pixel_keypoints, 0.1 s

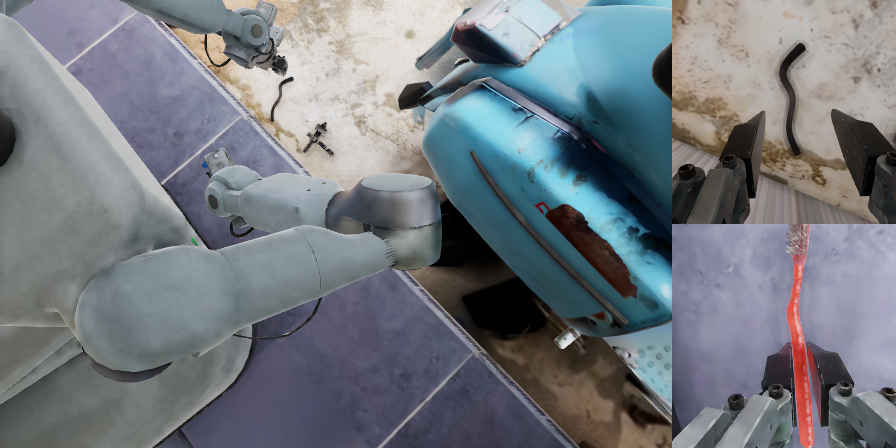R -228 -54 1217, -17 1 99, 89 -43 16, 11. L -159 -397 1375, 8 -1 100, 94 35 -7, 43. Camera 1415, 0 -20 -98

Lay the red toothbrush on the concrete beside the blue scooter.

R401461500397467501406462499 L429250495453277495427264495
